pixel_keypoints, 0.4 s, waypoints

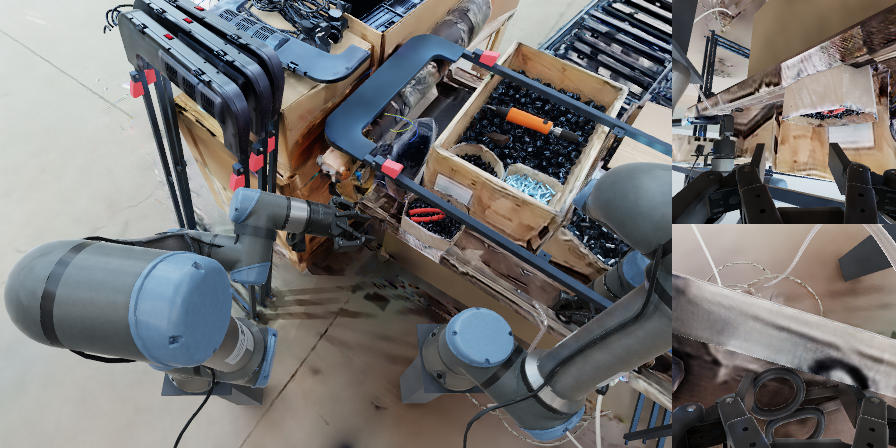R 594 237 1015, 0 53 85, -94 -30 18, 67. L 76 12 953, 88 17 45, -11 -84 54, 53. Camera 1016, -1 -49 -87

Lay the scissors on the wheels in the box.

R766620491758641502719635493 L487495500529491498534525502
